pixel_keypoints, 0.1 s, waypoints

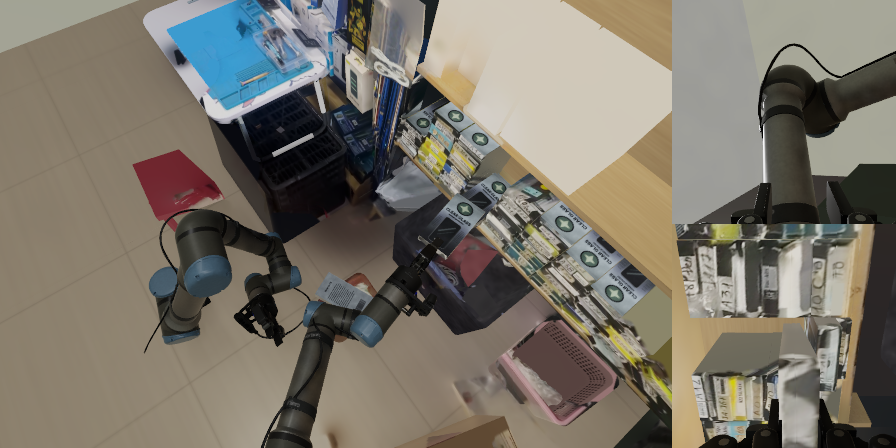R 269 54 1006, 67 -67 33, 0 45 89, 22. L -175 323 1070, 36 39 -85, 49 70 53, 40. Camera 1462, 0 -45 -90

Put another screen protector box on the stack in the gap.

R574575504602526514600531494 L430630507446672508436658511
